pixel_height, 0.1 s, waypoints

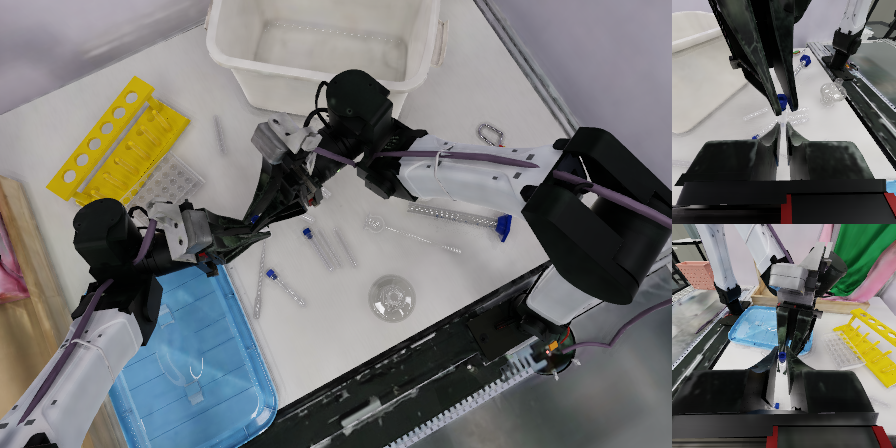R -115 555 126, -78 1 -63, -63 3 78, 11. L -118 617 124, 94 10 32, 33 -2 -94, 10. Camera 741, -1 98 21, 100 1 0

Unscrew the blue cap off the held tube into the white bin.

R252197219501500500489 L251228115500490500490
